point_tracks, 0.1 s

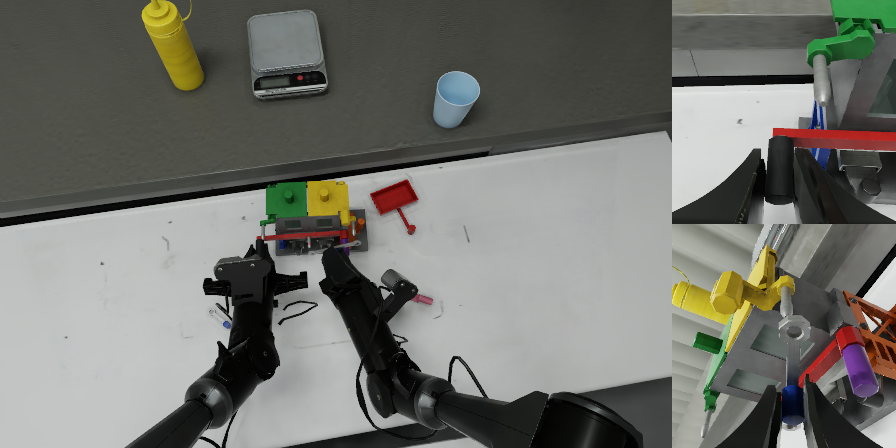R -3 54 703, -38 -76 52, 48 32 82, 10. L -129 50 734, -7 -62 78, 100 -7 3, 13. Camera 794, 0 -38 -92
0: (365.3, 323.1, 0.641)
1: (329.6, 254.9, 0.691)
2: (338.5, 259.7, 0.716)
10: (253.6, 308.4, 0.640)
11: (269.4, 252.8, 0.734)
12: (249.4, 254.2, 0.733)

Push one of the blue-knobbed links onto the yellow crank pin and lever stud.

0: (365.3, 323.3, 0.641)
1: (331.3, 255.9, 0.695)
2: (337.2, 259.1, 0.712)
10: (258.6, 306.4, 0.625)
11: (266.0, 250.4, 0.719)
12: (253.6, 250.7, 0.716)
